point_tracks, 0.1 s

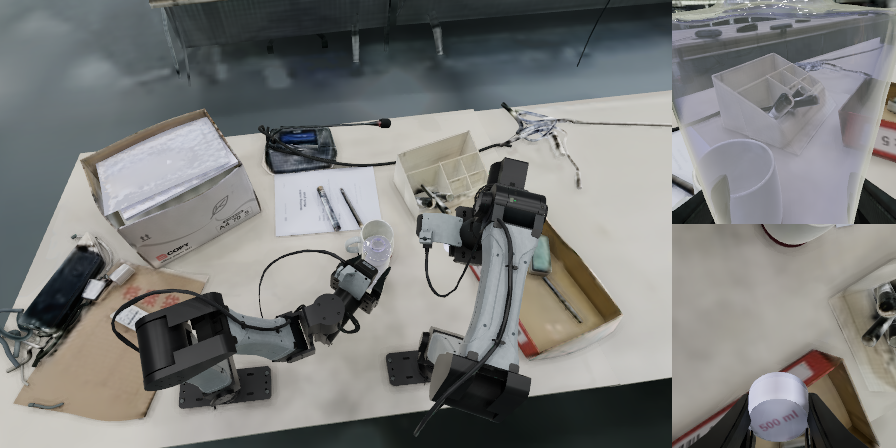R 236 40 781, -10 23 97, 11 -96 24, 28. L 82 86 838, 60 -66 45, 80 52 -30, 58. Camera 942, -2 -49 -87
0: (482.8, 231.5, 0.665)
1: (454.2, 256.2, 0.775)
2: (455.1, 232.5, 0.787)
10: (340.7, 306.9, 0.784)
11: (389.5, 274.6, 0.826)
12: (359.4, 254.6, 0.849)

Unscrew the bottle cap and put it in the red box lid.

0: (494.8, 237.2, 0.684)
1: (466.6, 256.0, 0.796)
2: (467.8, 246.6, 0.802)
10: (365.9, 305.5, 0.778)
11: (401.4, 264.0, 0.829)
12: (385.8, 255.7, 0.839)
